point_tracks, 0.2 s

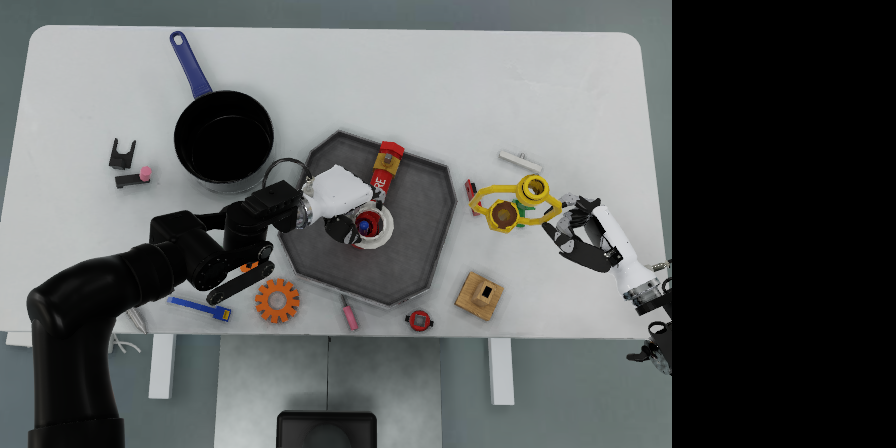R 310 -7 878, -94 -30 -19, 25 -94 24, 10, tips -54 122 195, -56 170 188, -64 128 153, -84 130 144, -104 131 134. L 54 -2 990, 59 55 59, 58 -80 17, 53, tips 39 115 194, 41 191 192, 56 131 159, 76 134 150, 96 137 141. Camera 993, 0 -24 -97
0: (614.0, 242.7, 0.901)
1: (543.6, 228.6, 0.875)
2: (546.9, 209.8, 0.882)
3: (-0.054, 0.122, 0.195)
4: (-0.056, 0.170, 0.188)
5: (-0.064, 0.128, 0.153)
6: (-0.084, 0.130, 0.144)
7: (-0.104, 0.131, 0.134)
10: (325.2, 180.2, 0.920)
11: (380.8, 205.5, 0.997)
12: (355.9, 240.6, 0.984)
13: (0.039, 0.115, 0.194)
14: (0.041, 0.191, 0.192)
15: (0.056, 0.131, 0.159)
16: (0.076, 0.134, 0.150)
17: (0.096, 0.137, 0.141)

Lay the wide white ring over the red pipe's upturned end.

0: (614.1, 242.9, 0.901)
1: (544.2, 225.6, 0.876)
2: (546.5, 213.0, 0.881)
10: (325.5, 182.0, 0.920)
11: (373.3, 218.1, 0.993)
12: (363.6, 231.7, 0.988)
